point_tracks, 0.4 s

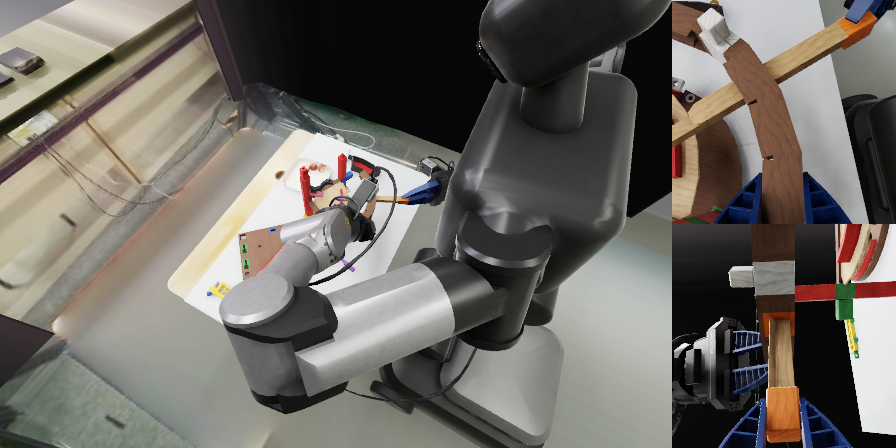R 197 -68 870, -94 29 -15, 2 52 85, 19. L 74 -13 826, 40 -11 91, 82 49 -31, 22. Camera 910, 0 -51 -86
0: (444.1, 188.0, 0.888)
1: (407.4, 195.7, 0.853)
2: (405.0, 203.8, 0.886)
10: (347.1, 223.8, 0.717)
11: (370.4, 222.8, 0.819)
12: (357.2, 215.3, 0.832)

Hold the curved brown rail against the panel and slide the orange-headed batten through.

0: (440.0, 188.2, 0.889)
1: (402.5, 197.9, 0.862)
2: (401.4, 202.1, 0.879)
10: (347.2, 223.8, 0.717)
11: (367.0, 220.8, 0.823)
12: (360.7, 217.2, 0.829)
